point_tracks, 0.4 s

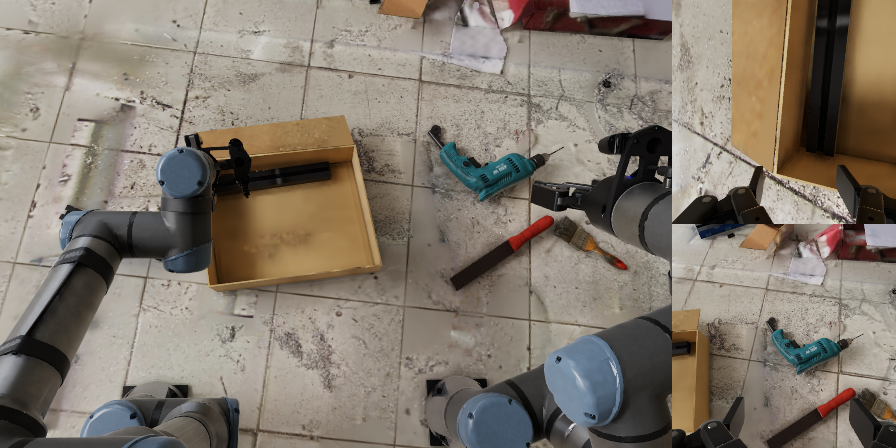R 349 -58 700, -6 -26 96, 100 -1 6, 88. L -279 -115 977, -17 -12 98, 19 97 16, 65. Camera 1069, 6 -25 -97
0: (615.0, 203.6, 0.585)
1: (529.8, 186.3, 0.697)
2: (597.7, 186.1, 0.704)
10: (198.4, 170.8, 0.860)
11: (209.9, 189.8, 0.984)
12: (200.4, 150.4, 0.970)

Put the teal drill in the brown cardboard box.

10: (107.4, 197.6, 0.840)
11: (130.5, 222.5, 0.958)
12: (114.0, 184.7, 0.955)
